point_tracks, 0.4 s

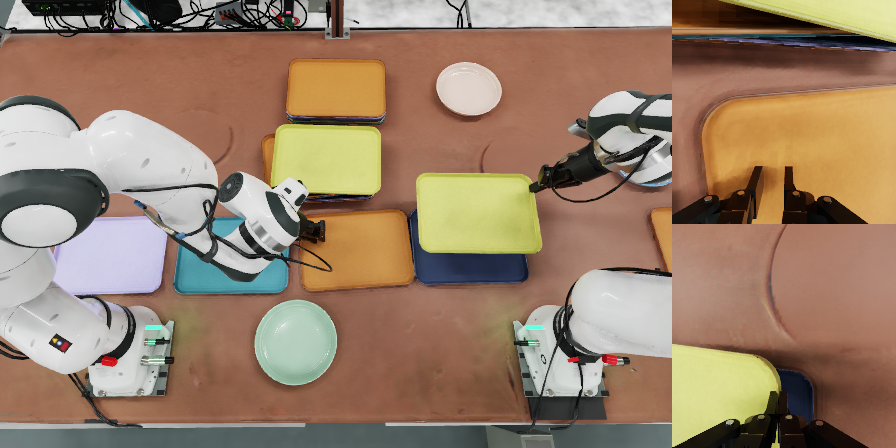R 506 -92 1020, -43 31 85, 90 16 39, 4. L -49 38 1081, 45 30 84, 89 -18 -41, 21. Camera 1043, -1 -36 -93
0: (580.5, 167.0, 0.918)
1: (532.5, 186.6, 1.015)
2: (539.3, 188.5, 1.024)
10: (293.4, 224.7, 0.980)
11: (324.3, 236.9, 1.072)
12: (310.9, 239.5, 1.090)

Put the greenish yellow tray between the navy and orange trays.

0: (649.5, 168.5, 0.911)
1: (595.2, 189.3, 1.007)
2: (600.3, 190.7, 1.016)
10: (292.5, 224.7, 0.978)
11: (323.6, 236.9, 1.070)
12: (310.0, 239.5, 1.087)
